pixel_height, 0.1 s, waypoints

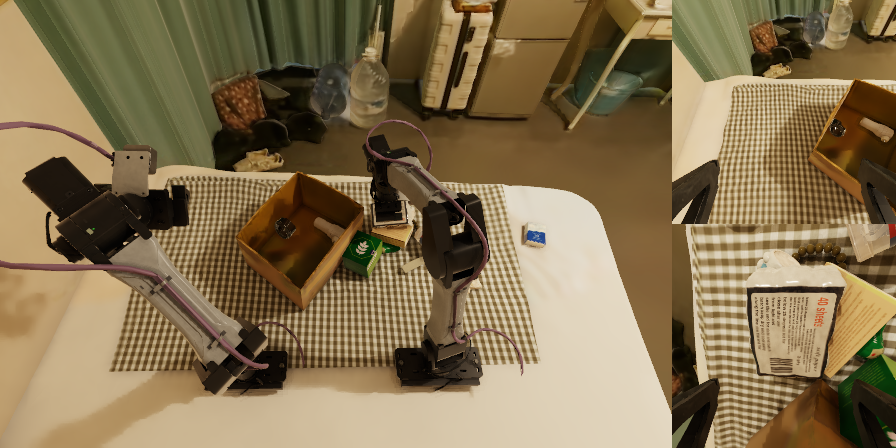R 125 795 600, 11 95 29, 4 29 -96, 87. L -328 494 399, -4 59 81, 100 6 1, 90. Camera 935, -2 83 56, 100 2 0

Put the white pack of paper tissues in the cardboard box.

R388208124498501500501 L159195441499500501500
